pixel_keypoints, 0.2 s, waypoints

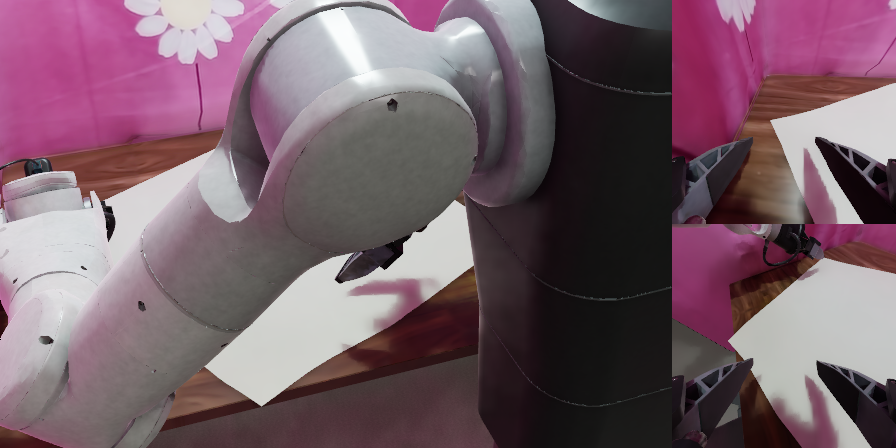R 19 41 972, -66 65 38, 5 -46 88, 80. L -380 8 1091, -30 1 95, 93 -22 29, 80. Camera 704, 0 -80 -60

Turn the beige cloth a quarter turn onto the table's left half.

R526502453487667460469588456 L217506500258497500183521500
